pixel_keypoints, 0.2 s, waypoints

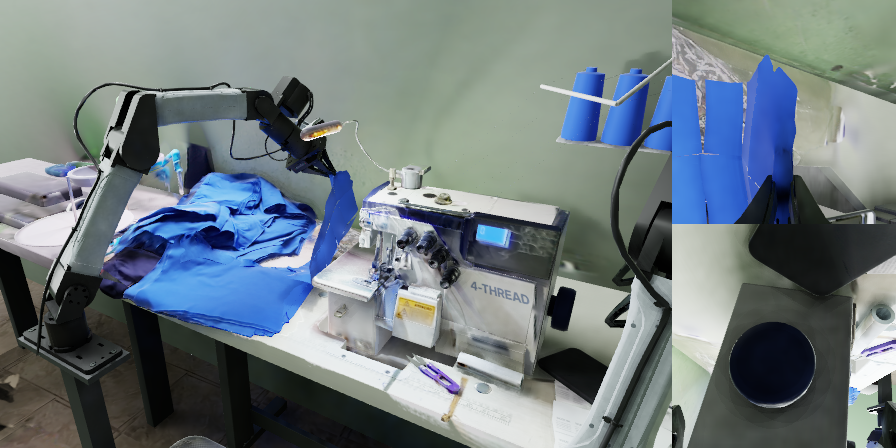R 425 112 705, -47 51 72, -53 50 -69, 97. L -15 -121 1087, 66 51 55, 75 -37 -55, 8. Camera 531, 0 -92 -39

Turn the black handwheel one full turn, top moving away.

R871539419802551441794644447 L431341526469380542463384538
